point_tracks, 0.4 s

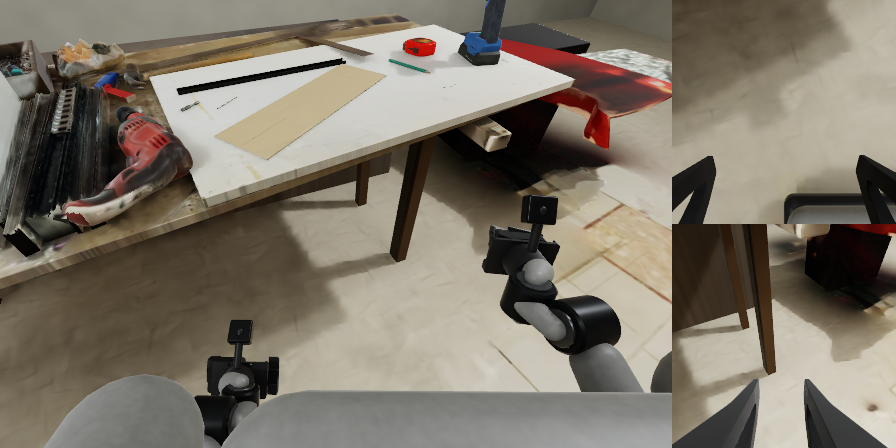R 304 15 609, 10 -46 88, 99 8 -6, 28. L -180 298 702, -1 10 100, 100 1 1, 89. Base. Camera 350, 0 -70 -72
0: (528.8, 270.3, 0.503)
1: (488.1, 231.0, 0.611)
2: (515.1, 233.3, 0.608)
10: (234.4, 387.0, 0.583)
11: (276.8, 365.1, 0.703)
12: (225.2, 364.6, 0.702)
base: (0.000, 0.000, 0.000)

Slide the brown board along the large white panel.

0: (536.1, 260.0, 0.485)
1: (494.7, 220.5, 0.591)
2: (518.9, 222.3, 0.589)
10: (232.7, 385.4, 0.573)
11: (276.0, 363.4, 0.693)
12: (223.8, 362.9, 0.692)
